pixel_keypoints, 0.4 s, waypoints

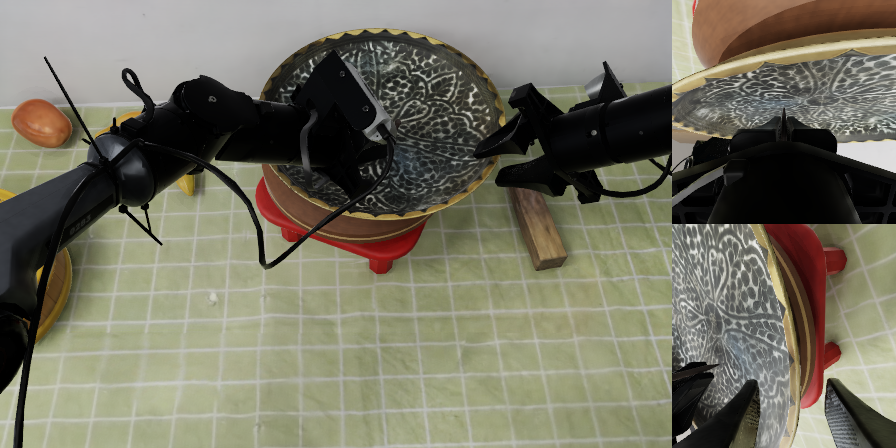R 171 -66 645, -63 13 76, 64 64 42, 36. L 47 -86 658, 75 -1 66, -43 -76 48, 5. Camera 709, -1 -52 -86

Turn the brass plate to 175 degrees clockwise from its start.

R753367525644395536654414512 L455366500539371498548391502
